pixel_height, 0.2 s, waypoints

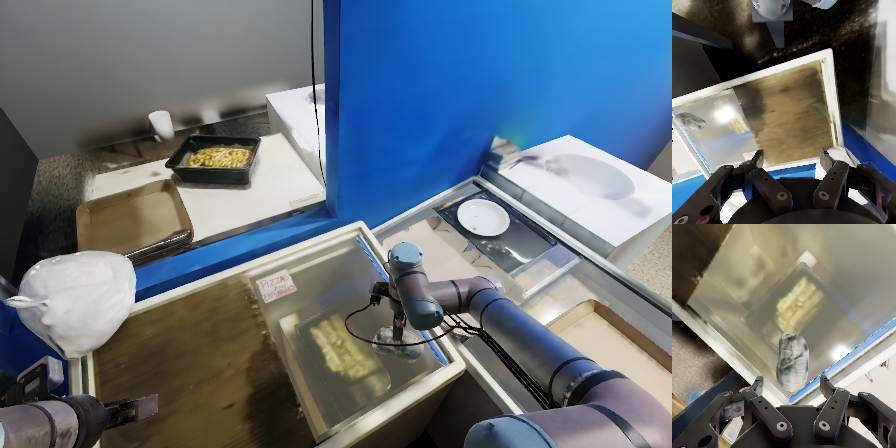R 191 881 499, 9 100 -3, 29 0 96, 87. L -357 596 185, -9 89 44, -98 0 -22, 87. Camera 1262, 0 68 73, 100 0 0

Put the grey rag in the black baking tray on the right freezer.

R401331334500506500499
